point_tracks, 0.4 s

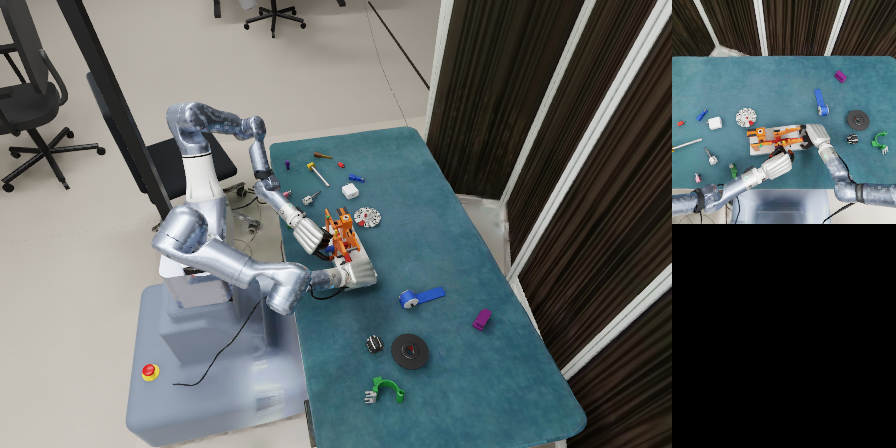R 53 153 1317, -27 -15 95, 94 -23 23, 43, tips -23 94 113, -39 129 134, -34 78 77, -48 82 64, -65 80 58. L -24 89 1351, 60 49 63, 31 58 -75, 58, tips -4 89 127, 11 135 149, 13 82 71, 32 78 72, 49 80 66. Camera 1142, -1 -67 -75
0: (364.9, 281.5, 1.203)
1: (343.3, 273.6, 1.310)
2: (361.4, 268.6, 1.324)
3: (-0.023, 0.094, 0.113)
4: (-0.039, 0.129, 0.134)
5: (-0.034, 0.078, 0.077)
6: (-0.048, 0.082, 0.064)
7: (-0.065, 0.080, 0.058)
10: (305.2, 233.6, 1.276)
11: (332.4, 258.3, 1.322)
12: (325.3, 243.5, 1.381)
13: (-0.004, 0.089, 0.127)
14: (0.011, 0.135, 0.149)
15: (0.013, 0.082, 0.071)
16: (0.032, 0.078, 0.072)
17: (0.049, 0.080, 0.066)

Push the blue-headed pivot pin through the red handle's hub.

0: (365.0, 281.4, 1.203)
1: (342.6, 273.8, 1.309)
2: (362.2, 268.4, 1.325)
3: (-0.023, 0.094, 0.112)
4: (-0.039, 0.128, 0.134)
10: (305.7, 237.3, 1.280)
11: (332.9, 262.6, 1.324)
12: (325.4, 246.6, 1.387)
14: (0.011, 0.135, 0.148)
